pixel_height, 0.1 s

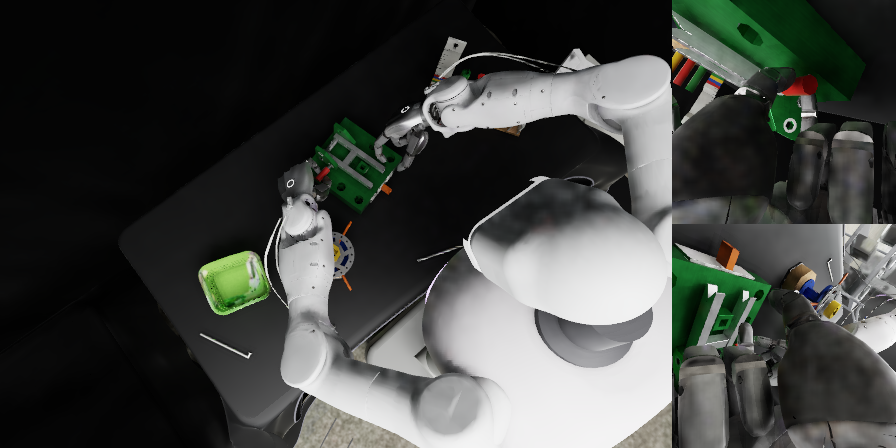R 131 1073 368, -12 81 -57, 76 -30 -57, 35, tips -45 -74 197, -42 -118 197, -22 -78 94, -2 -80 88, 17 -86 79. L -45 1148 362, 35 87 34, -69 -1 72, 13, tips -48 85 188, -48 108 189, -27 82 91, -7 83 86, 12 89 76. Camera 1208, -1 98 20, 100 1 0

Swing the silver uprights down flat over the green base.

R393163135500500500503t500500500i500501500 L324174060500501500487t500500500i500500500
